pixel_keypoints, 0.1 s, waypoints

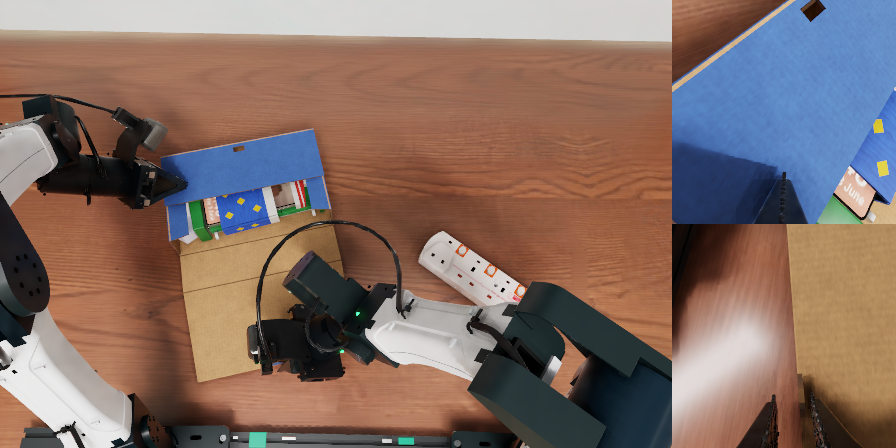R -75 204 697, -60 50 63, -24 -86 46, 19. L -255 -63 758, 68 2 74, 69 35 -64, 0. Camera 750, -1 -39 -92

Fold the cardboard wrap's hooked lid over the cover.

R491663508445720511442687507 L264433503345446503339440502
